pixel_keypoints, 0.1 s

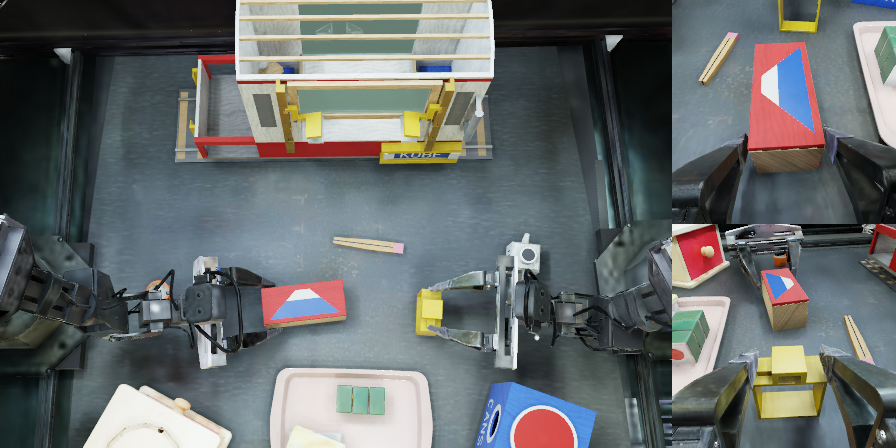R 139 118 904, -99 -4 16, 8 -96 26, 45. L -94 122 945, 91 0 42, 12 96 -26, 59. Camera 976, 0 -26 -96

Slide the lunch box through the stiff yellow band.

R688634500599638507599616494 L354632500437645506434605494
